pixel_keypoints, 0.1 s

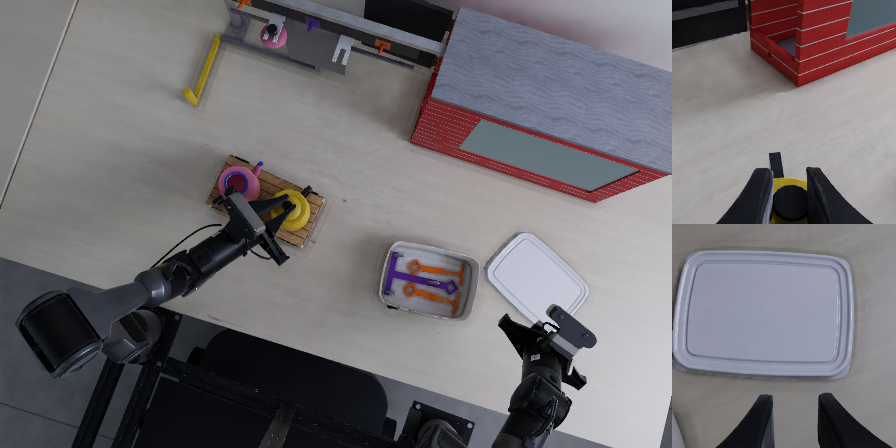R 358 188 1060, 32 -28 90, 77 64 -7, 21. L -89 -33 1097, 74 -53 41, 61 78 -11, 17. Camera 1232, 0 -12 -99

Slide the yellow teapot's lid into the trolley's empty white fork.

R704712500695649500716675500 L396526492455480493446462492
